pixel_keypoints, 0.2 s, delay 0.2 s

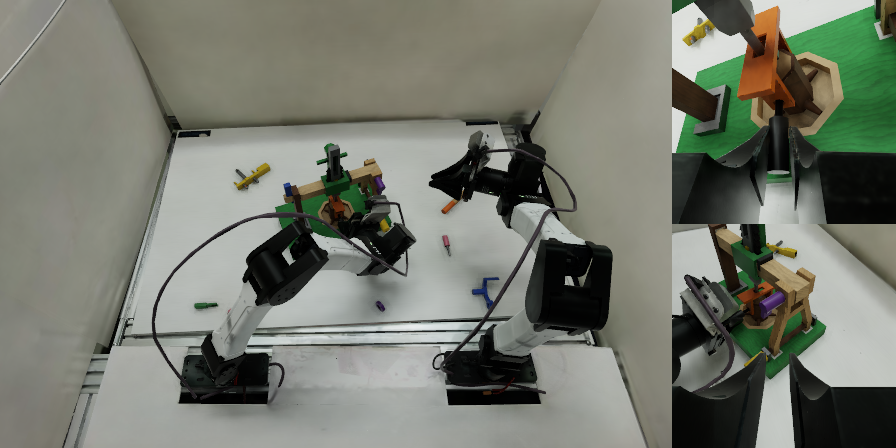R 233 -105 914, -92 -27 29, 38 -79 48, 18. L 24 -2 1057, -41 -65 64, 87 -7 49, 16. Camera 964, -3 -53 -85

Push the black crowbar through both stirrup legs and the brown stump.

R651452500597443500601425500 L531545502513499499507501506
